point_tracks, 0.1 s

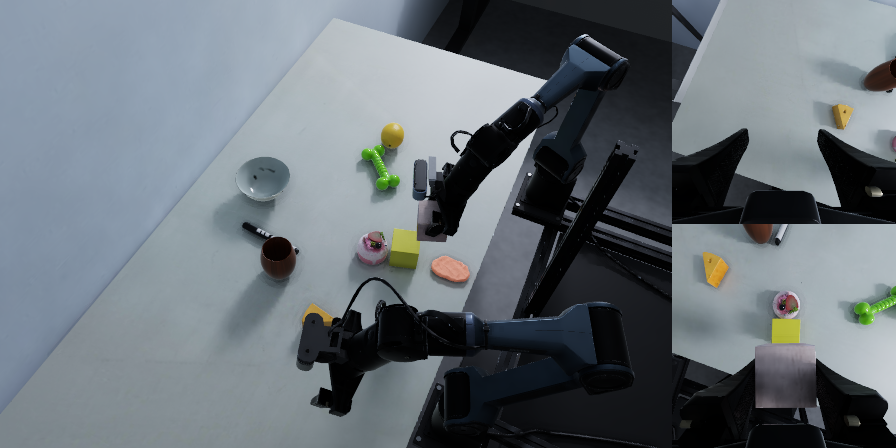R 193 -12 1140, -33 54 78, 11 -80 60, 59. L -19 240 921, -47 46 75, 16 -80 58, 92. Camera 1064, 0 -59 -81
0: (461.9, 182.1, 1.046)
1: (432.0, 233.8, 1.116)
2: (432.2, 202.5, 1.163)
10: (362.0, 350.9, 0.831)
11: (330.3, 340.7, 0.954)
12: (318.4, 406.3, 0.889)

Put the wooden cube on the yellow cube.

0: (458.5, 191.1, 1.061)
1: (427.4, 234.9, 1.139)
2: (429.2, 213.8, 1.171)
10: (362.1, 350.9, 0.831)
11: (330.4, 340.9, 0.954)
12: (318.5, 406.1, 0.889)
